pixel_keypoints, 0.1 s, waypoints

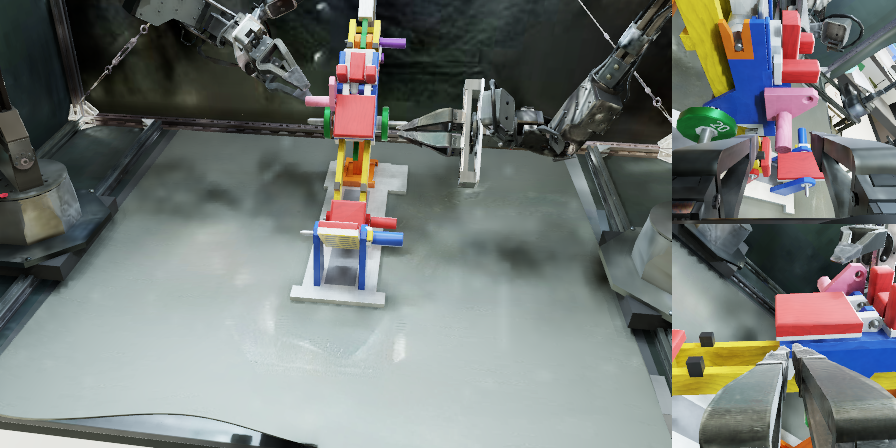R 99 -133 929, -99 -7 9, 8 -98 18, 0. L -46 -201 963, 80 57 -19, -10 -19 -98, 39. Camera 587, 0 -83 -56

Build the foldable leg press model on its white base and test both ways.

R653369498568372500569353500 L400233502458282500465307504
